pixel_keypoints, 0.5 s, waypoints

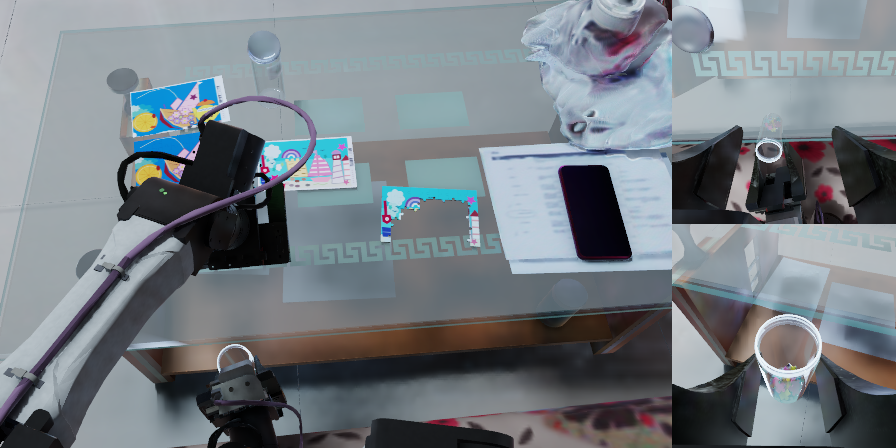R -142 210 838, -33 -75 57, 94 -31 13, 51. L -125 40 760, 1 3 100, 100 -9 0, 87. Camera 794, -1 -49 -87

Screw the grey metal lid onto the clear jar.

R424852477383740480422719478 L378519536432523535351550522
